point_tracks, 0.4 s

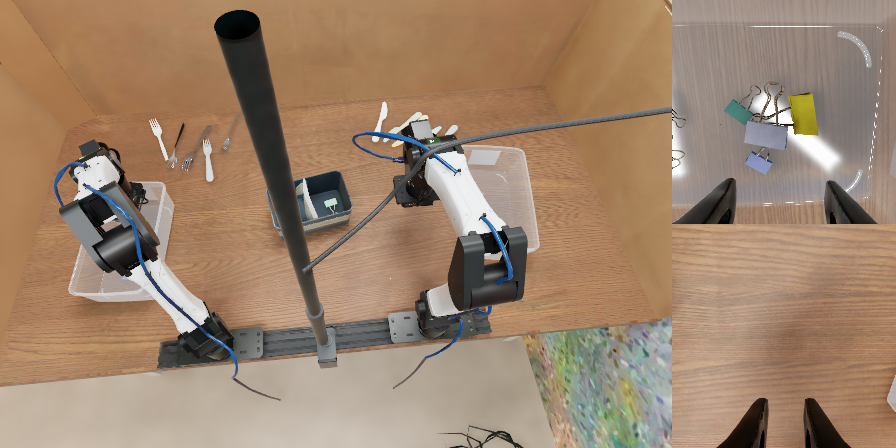R 181 -54 926, 1 32 95, 99 -10 2, 19. L -531 -22 1013, -19 42 89, 0 -91 42, 45. Camera 965, -2 -46 -89
0: (421.3, 180.3, 0.812)
1: (403.2, 202.3, 0.926)
2: (419.4, 200.7, 0.927)
10: (120.0, 193.4, 0.906)
11: (136.9, 204.8, 1.027)
12: (131.5, 226.8, 0.999)

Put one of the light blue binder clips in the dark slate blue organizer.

10: (123.3, 198.9, 0.927)
11: (139.6, 211.8, 1.047)
12: (134.4, 233.3, 1.016)
